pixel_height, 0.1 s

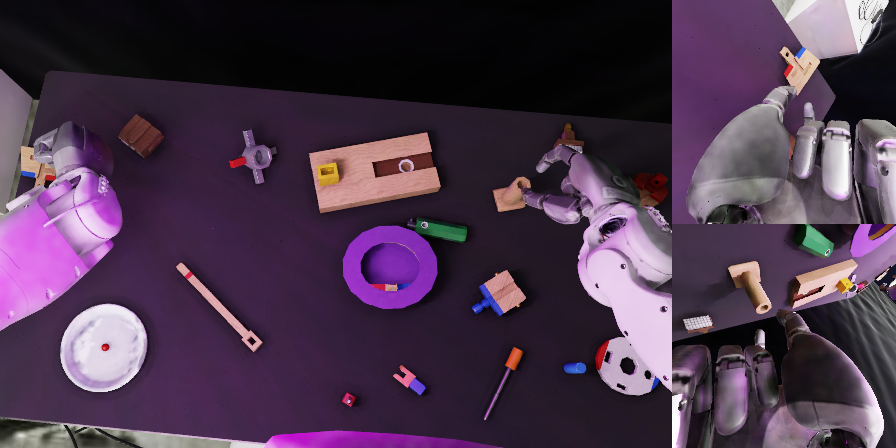R 306 842 291, -41 87 28, -57 -1 -82, 35, tips -48 -74 199, -45 -117 200, -24 -78 97, -4 -79 90, 16 -86 80. L -440 880 337, -75 63 21, 16 -13 98, 25, tips -43 83 194, -42 116 194, -24 82 99, -5 83 92, 16 87 82. Camera 953, 0 97 26, 100 0 0

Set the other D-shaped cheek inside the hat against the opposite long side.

R536182111500500500503t500500500i500500500 L054163049500500500502i500499500
